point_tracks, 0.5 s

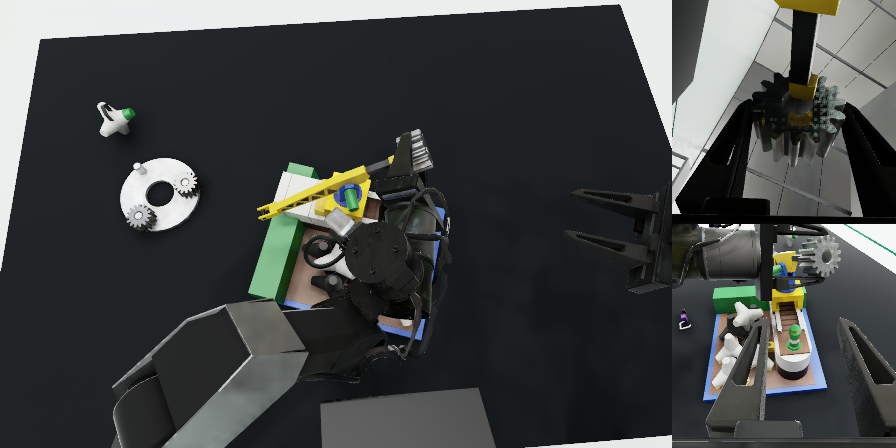R 256 -8 429, -92 -32 21, 37 -89 26, 39. L 96 -84 505, 13 -90 42, -44 -44 -78, 50. Camera 677, 0 -30 -95
0: (708.0, 254.2, 0.404)
1: (574.1, 241.6, 0.422)
2: (585.9, 191.5, 0.437)
10: (408.2, 245.2, 0.454)
11: (405.1, 138.7, 0.477)
12: (422.0, 171.2, 0.533)

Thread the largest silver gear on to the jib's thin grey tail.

0: (708.0, 254.1, 0.404)
1: (574.1, 241.6, 0.422)
2: (586.0, 191.3, 0.437)
10: (406.9, 241.1, 0.445)
11: (408.9, 142.1, 0.482)
12: (416.6, 155.3, 0.504)
